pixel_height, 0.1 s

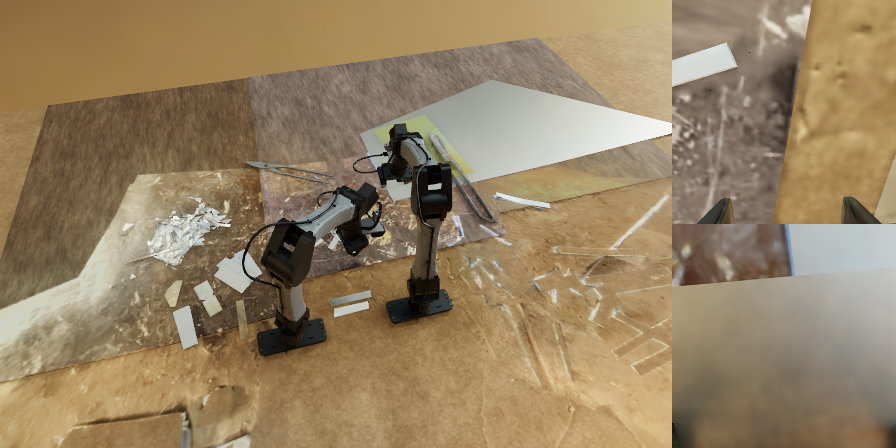R 209 1024 960, -4 97 23, 98 -1 18, 79. L 53 1009 672, 6 100 6, 41 3 -91, 40. Camera 1130, 0 80 60, 100 0 0

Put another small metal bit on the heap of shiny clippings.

R400180093499499500495 L350239123498498502501
